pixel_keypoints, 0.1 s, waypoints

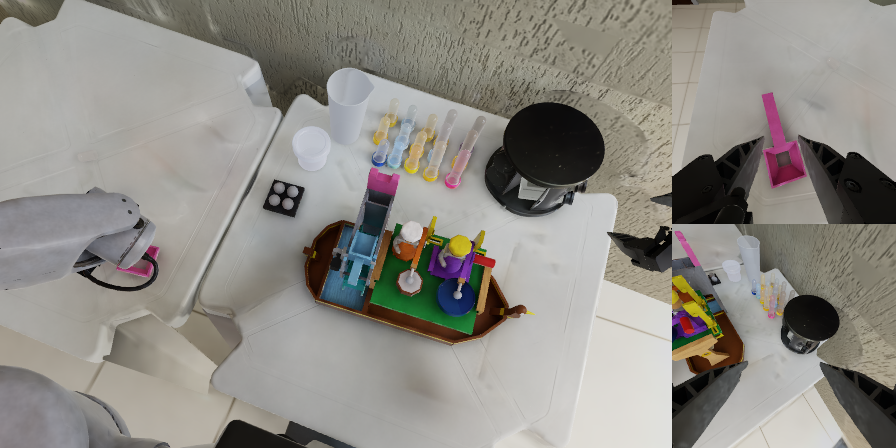R 431 -9 666, -25 -21 94, 81 -59 8, 82. L -413 33 840, -47 11 88, 45 -83 34, 40. Camera 897, 0 -39 -92

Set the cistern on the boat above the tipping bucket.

R872521500770524500825459501 L279519512283506509262552506
